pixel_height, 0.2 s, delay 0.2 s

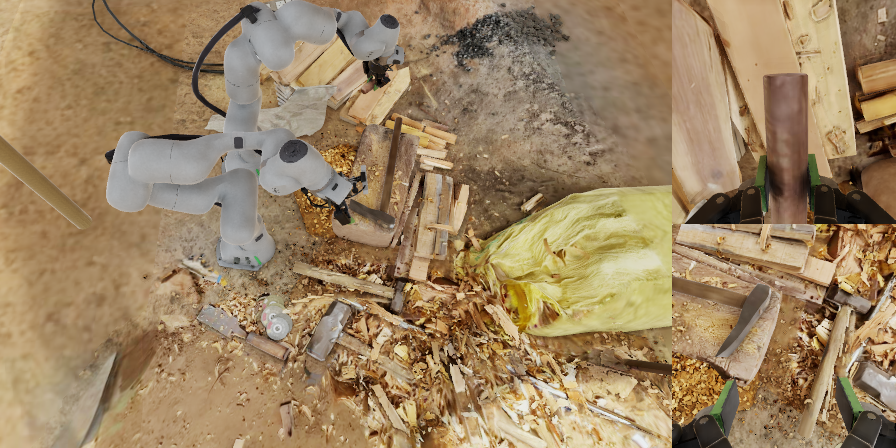R 42 1153 635, 44 90 3, 10 -1 -100, 88. L 152 1337 1329, -8 99 14, 68 16 -72, 34. Camera 1524, 0 89 45, 100 0 0

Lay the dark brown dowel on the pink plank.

L363092141503469496485
